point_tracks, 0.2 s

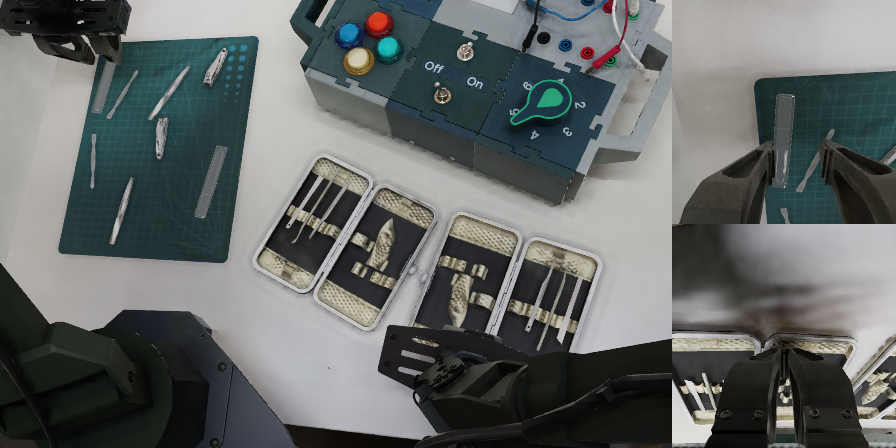R 132 125 677, 18 -1 98, -96 -22 17, 0. L -294 -210 837, 18 30 93, 98 6 -21, 28. Camera 712, -18 -29 -94
0: (468.7, 374.7, 0.559)
1: (476.5, 350.2, 0.675)
2: (456.9, 345.1, 0.678)
10: (45.0, -3.0, 0.725)
11: (119.0, 56.7, 0.832)
12: (84.3, 56.4, 0.842)

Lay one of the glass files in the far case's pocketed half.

0: (470.6, 373.6, 0.561)
1: (479.4, 349.8, 0.677)
2: (459.8, 344.7, 0.681)
10: (41.2, -3.6, 0.728)
11: (116.0, 54.8, 0.835)
12: (80.5, 55.1, 0.845)
